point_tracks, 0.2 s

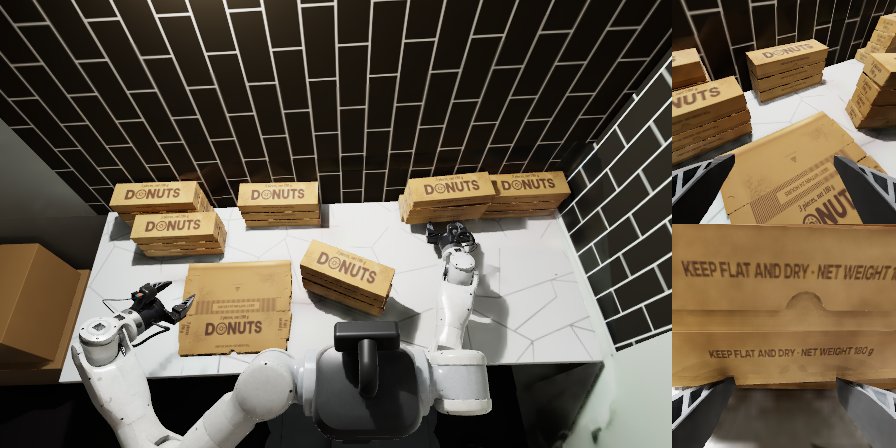R 386 4 1480, -2 -60 80, 100 -5 0, 80. L -437 190 1136, 41 -33 85, 87 41 -26, 80. Camera 1348, -2 -50 -87
0: (450.5, 246.3, 1.384)
1: (428.6, 225.6, 1.480)
2: (455.9, 224.4, 1.480)
10: (144.6, 314.4, 1.035)
11: (193.4, 300.2, 1.123)
12: (165.9, 283.9, 1.149)

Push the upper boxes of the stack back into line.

0: (451.5, 244.2, 1.371)
1: (429.3, 223.4, 1.467)
2: (456.9, 222.2, 1.467)
10: (144.6, 314.3, 1.034)
11: (193.4, 300.2, 1.123)
12: (165.9, 283.8, 1.149)
